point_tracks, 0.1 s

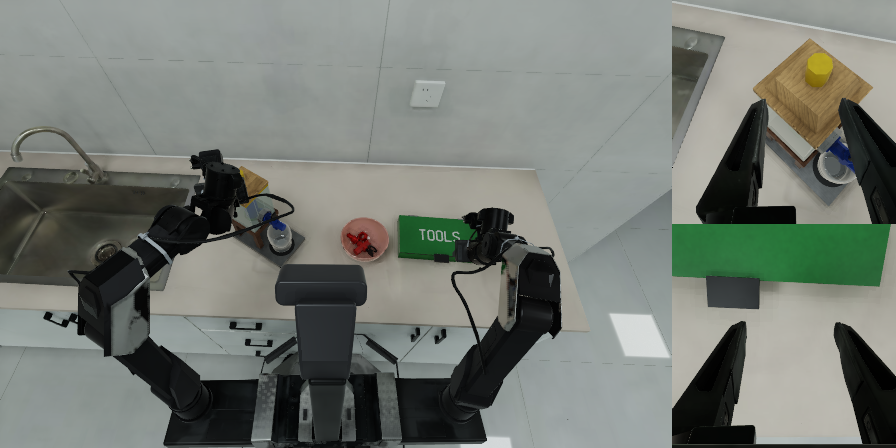R 366 86 973, 1 15 99, 100 3 -2, 50. L -254 -95 800, -17 -46 87, 98 -17 10, 44. Camera 981, 1 -52 -85
0: (483.3, 251.8, 0.854)
1: (453.4, 254.2, 0.973)
2: (478.3, 255.1, 0.972)
10: (220.2, 204.6, 0.696)
11: (240.4, 181.0, 0.804)
12: (212.4, 185.3, 0.797)

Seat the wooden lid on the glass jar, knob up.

done
